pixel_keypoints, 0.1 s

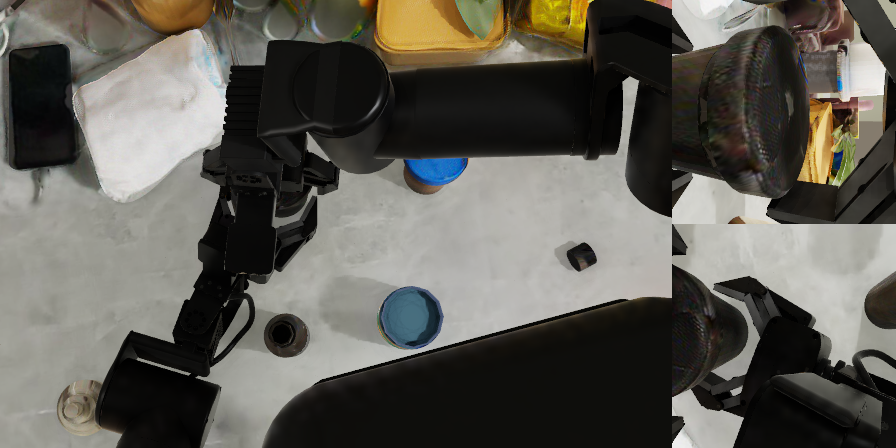R -73 -49 835, -2 18 98, -100 -9 0, 105. L -68 -48 899, 42 -81 41, 90 43 -7, 83. Camera 899, 0 -17 -98

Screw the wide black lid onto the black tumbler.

R432386499490404504392451496 L401561500468459502424427498
